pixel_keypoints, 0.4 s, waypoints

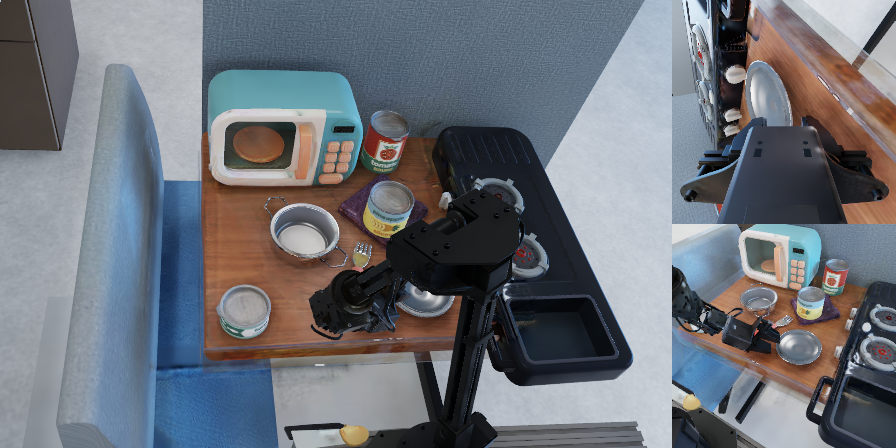R 77 104 865, 55 6 83, -59 73 34, 28. Camera 743, 17 -63 -76

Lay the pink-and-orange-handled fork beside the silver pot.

R512612485571586486547627488
